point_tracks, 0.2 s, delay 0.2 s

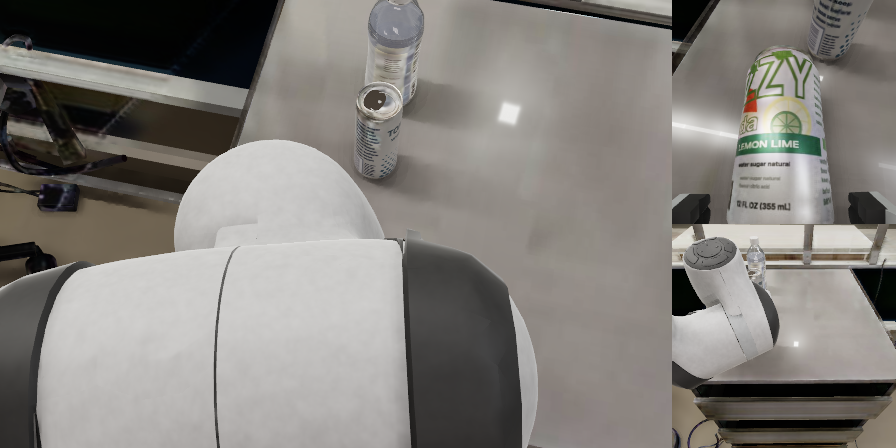R -15 53 932, 2 5 100, 100 1 -2, 76. Camera 907, 0 -46 -89
0: (317.7, 273.7, 0.812)
1: (278.1, 272.2, 0.933)
2: (366.0, 273.3, 0.931)

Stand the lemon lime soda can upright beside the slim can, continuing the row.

0: (320.5, 272.2, 0.832)
1: (279.9, 269.2, 0.953)
2: (367.3, 270.8, 0.952)
